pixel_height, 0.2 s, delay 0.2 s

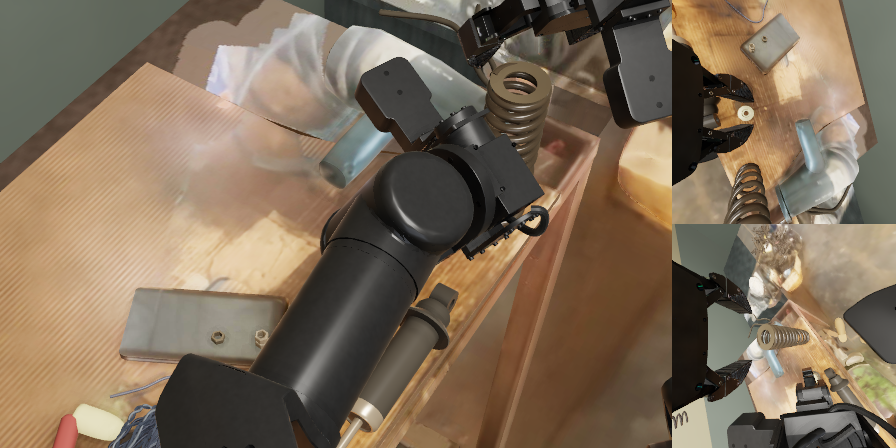R 169 647 736, -17 86 48, -94 0 -33, 87. L 57 830 635, -24 90 36, 82 -1 58, 42. Camera 885, 0 78 63, 100 0 0

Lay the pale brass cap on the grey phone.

R522044238500500500501 L391254054500499501501
